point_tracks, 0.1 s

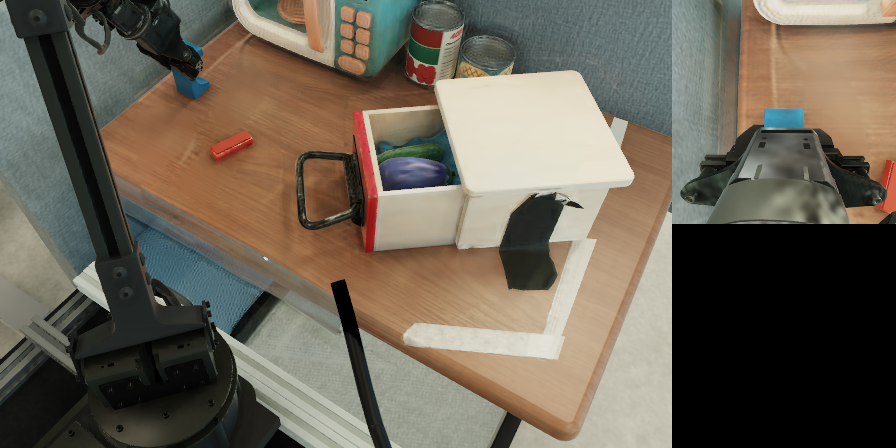R -183 -189 722, 28 19 94, 83 44 -34, 29. Camera 504, 0 -61 -79
0: (118.2, 9.9, 0.609)
1: (165.4, 55.9, 0.730)
2: (196.5, 70.5, 0.714)

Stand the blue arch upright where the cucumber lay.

0: (121.7, 8.9, 0.610)
1: (177.6, 60.0, 0.726)
2: (190.2, 66.0, 0.719)
